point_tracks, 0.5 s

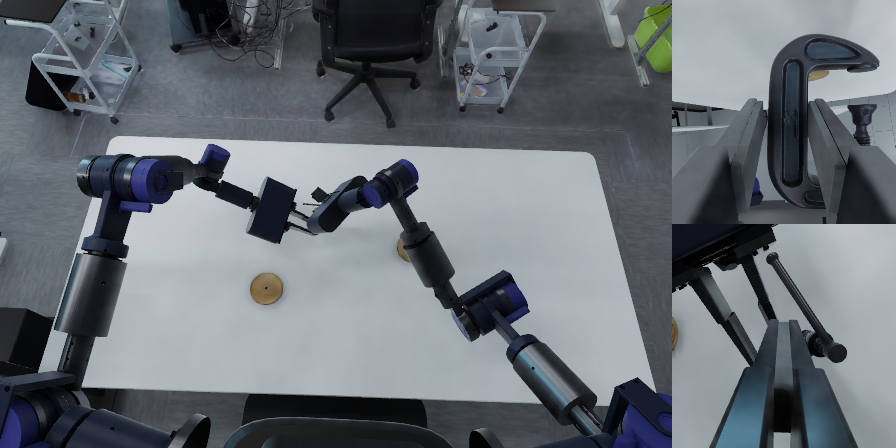R -47 -32 1178, -40 9 91, 63 -70 34, 0. L -62 11 1244, 85 37 36, 25 -91 33, 23. Camera 1236, 1 -44 -90
0: (336.7, 205.9, 1.069)
1: (315.3, 214.3, 1.175)
2: (320.3, 208.9, 1.182)
10: (273.2, 211.2, 1.200)
11: (315.2, 220.8, 1.251)
12: (311.0, 235.1, 1.237)

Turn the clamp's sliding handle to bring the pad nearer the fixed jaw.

0: (328.5, 197.6, 1.073)
1: (308.0, 206.7, 1.179)
2: (313.0, 201.4, 1.186)
10: (273.2, 211.2, 1.200)
11: (314.1, 224.6, 1.247)
12: (312.1, 231.3, 1.241)
